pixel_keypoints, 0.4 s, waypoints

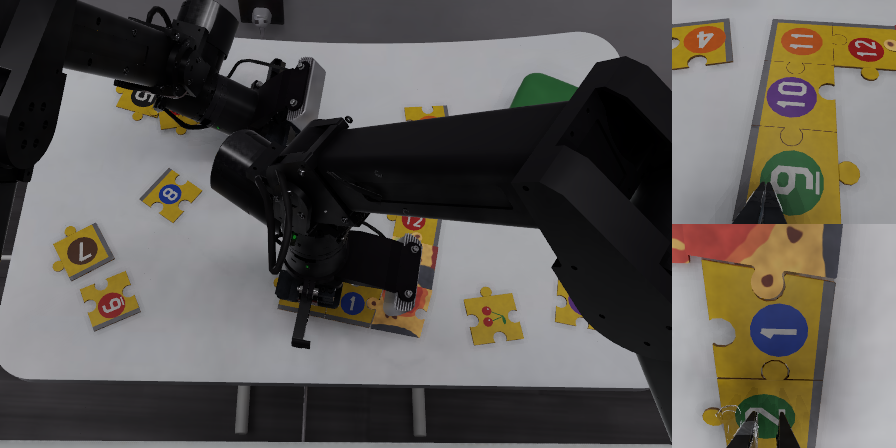R -23 64 726, -3 42 91, -18 89 -41, 10. L -18 -87 811, 83 33 45, -14 90 -40, 0. Camera 711, 2 -42 -91

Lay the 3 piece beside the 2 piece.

R546517478519534495556641467 L393335507480409512482387512
